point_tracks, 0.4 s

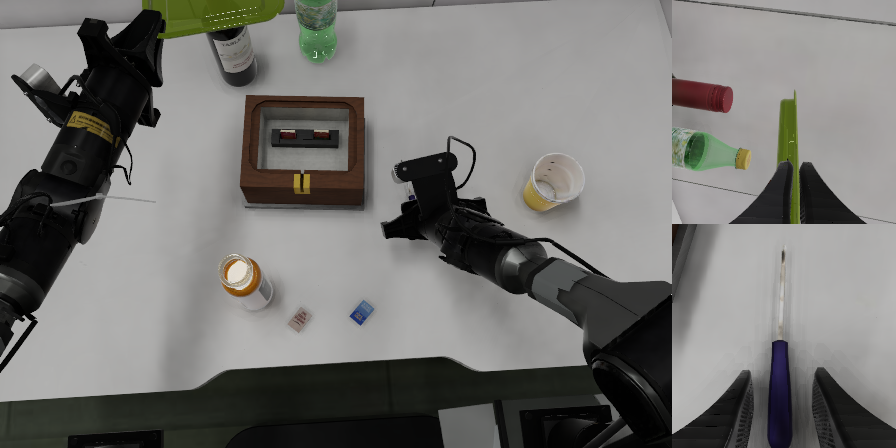R 125 -23 868, -13 -19 97, 97 -24 8, 30. L -195 -208 613, 26 -89 38, -8 -41 -91, 3. Camera 862, 0 -26 -97
0: (445.7, 223.5, 0.751)
1: (404.0, 212.3, 0.866)
2: (436.5, 204.0, 0.870)
10: (102.7, 120.1, 0.568)
11: (145.0, 17.3, 0.602)
12: (153.2, 33.3, 0.624)

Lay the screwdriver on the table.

0: (440.4, 220.3, 0.761)
1: (400.8, 210.6, 0.876)
2: (432.4, 202.6, 0.880)
10: (102.6, 120.2, 0.568)
11: (145.5, 18.5, 0.604)
12: (152.5, 32.2, 0.622)
